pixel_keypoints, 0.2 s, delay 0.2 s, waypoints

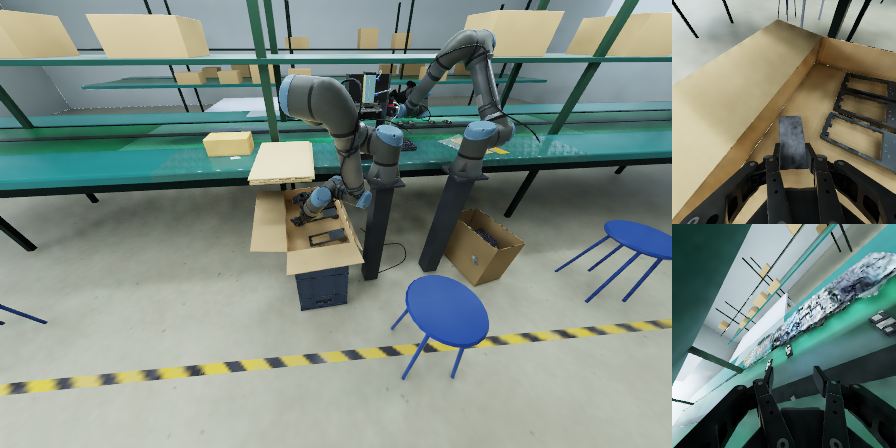R 394 -880 1599, -49 -22 85, 72 45 53, 62. L -187 -8 1157, -42 32 85, 73 -44 53, 39. Camera 1254, 0 -78 -63

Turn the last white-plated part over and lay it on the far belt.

R570300391553289368555309383 L472485500466496491463499509
